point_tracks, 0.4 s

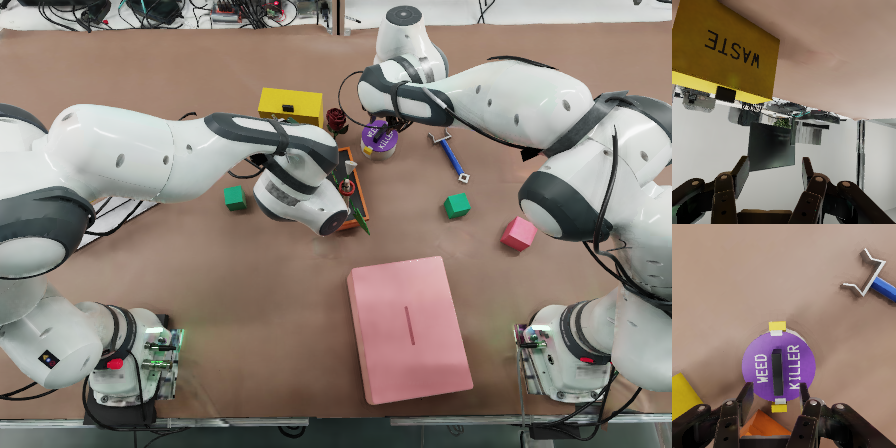R 123 -268 1083, -2 36 93, 81 55 -20, 48. L -174 -236 954, -48 -67 57, -84 54 -7, 56. Camera 1045, 0 -34 -94
0: (387.4, 96.3, 0.971)
1: (370.8, 119.2, 1.090)
2: (391.7, 131.8, 1.076)
10: (283.8, 154.3, 0.886)
11: (249.8, 134.2, 0.952)
12: (276.9, 117.4, 0.957)

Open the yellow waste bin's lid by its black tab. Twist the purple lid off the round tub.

0: (387.3, 94.7, 0.971)
1: (371.8, 117.0, 1.091)
2: (392.5, 129.7, 1.077)
10: (270.9, 166.7, 0.938)
11: (249.6, 131.6, 0.992)
12: (279.6, 125.2, 0.994)
